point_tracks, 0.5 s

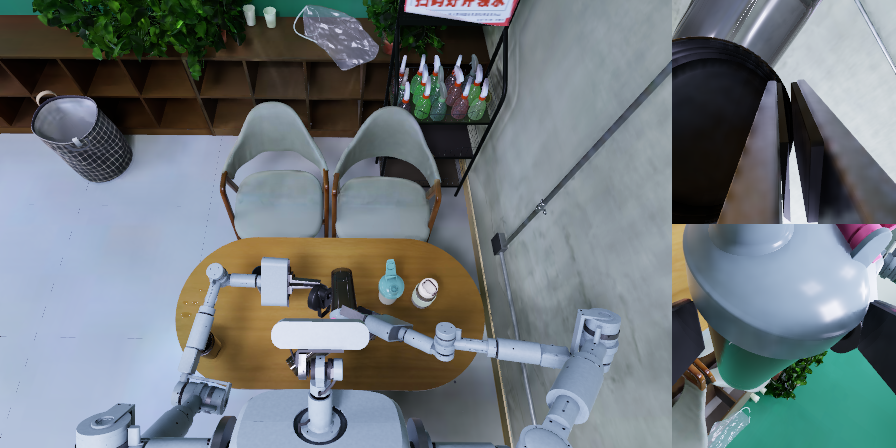R 53 272 1238, -78 -23 59, -56 -19 -81, 88. L -62 191 1265, 100 4 -2, 4 -98 -20, 4. Camera 1526, 0 -46 -89
0: (385.5, 325.7, 1.168)
1: (361.7, 311.2, 1.282)
2: (343.7, 310.8, 1.195)
10: (279.1, 282.1, 1.268)
11: (316.6, 280.3, 1.263)
12: (316.4, 287.4, 1.267)

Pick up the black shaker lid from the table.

0: (381.5, 323.2, 1.155)
1: (357.8, 303.1, 1.265)
2: (337.6, 315.7, 1.181)
10: (278.8, 281.0, 1.267)
11: (316.3, 280.1, 1.262)
12: (316.1, 286.0, 1.266)
